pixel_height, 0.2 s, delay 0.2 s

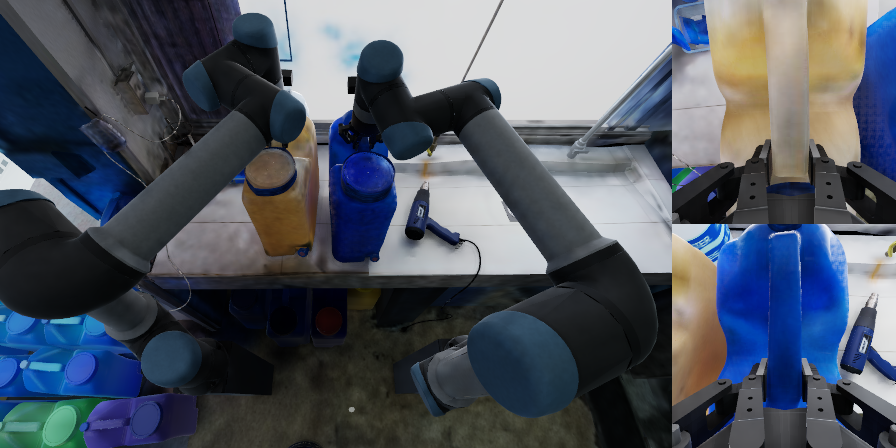R 78 616 569, -1 97 25, 100 0 4, 26. L -144 627 585, 0 100 0, 100 0 -6, 27. Camera 1028, 1 88 48, 100 -1 0

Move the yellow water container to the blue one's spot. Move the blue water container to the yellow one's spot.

R364139431501500500475 L276137419500501500473
